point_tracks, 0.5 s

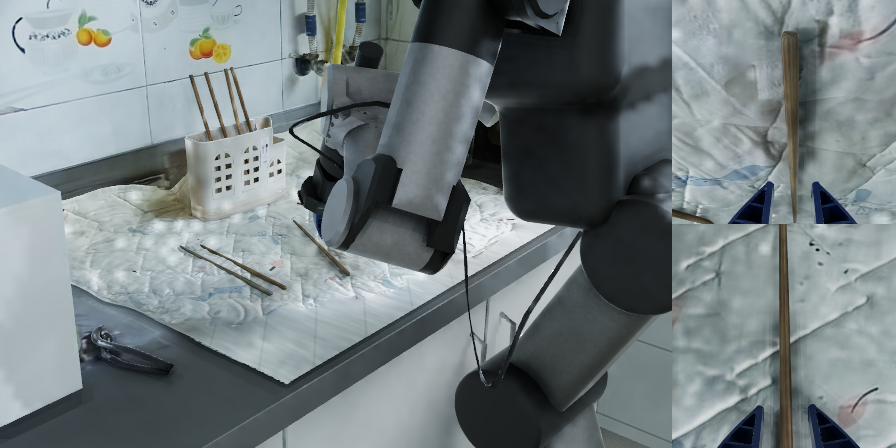R 73 -22 1456, -51 66 55, 47 -32 82, 23. L -8 11 1290, -18 66 73, -93 14 -35, 20. Camera 547, 0 -93 -37
0: (417.0, 163.5, 1.389)
1: (372.5, 215.5, 1.438)
2: (383.2, 207.7, 1.474)
10: (345.5, 176.5, 1.203)
11: (318.8, 233.1, 1.283)
12: (342.7, 229.5, 1.297)

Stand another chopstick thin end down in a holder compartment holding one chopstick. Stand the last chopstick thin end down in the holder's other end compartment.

0: (416.7, 164.8, 1.390)
1: (375.8, 215.0, 1.448)
2: (380.8, 211.4, 1.465)
10: (343.2, 197.7, 1.223)
11: (317.0, 252.3, 1.303)
12: (340.8, 248.5, 1.317)
